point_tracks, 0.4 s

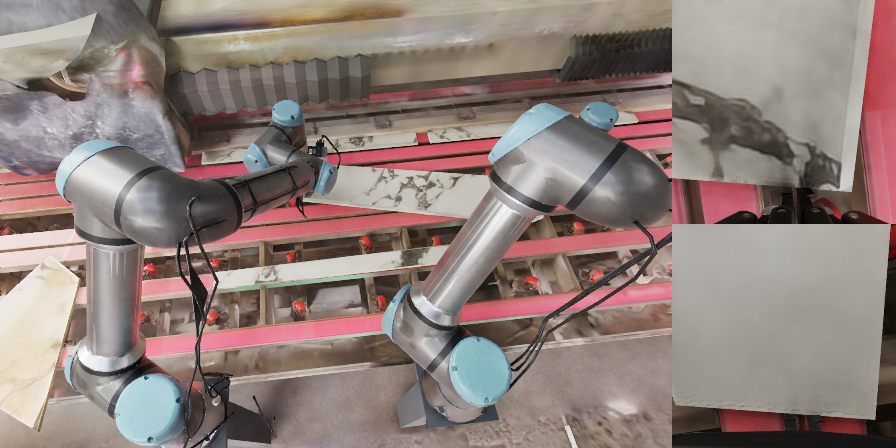R 627 -97 1181, 3 51 86, 4 -86 51, 10. L -109 -112 1211, 2 51 86, -3 86 -51, 6. Camera 1002, -2 -50 -86
0: (562.5, 166.5, 1.078)
1: (545.1, 195.8, 1.174)
2: (542.8, 187.8, 1.189)
10: (296.6, 162.7, 1.107)
11: (300.4, 191.1, 1.204)
12: (301.0, 184.2, 1.217)

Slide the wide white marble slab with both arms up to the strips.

0: (560.9, 163.9, 1.082)
1: (543.4, 193.2, 1.178)
2: (541.1, 185.3, 1.193)
10: (297.3, 162.2, 1.107)
11: (301.4, 190.7, 1.203)
12: (302.0, 183.7, 1.217)
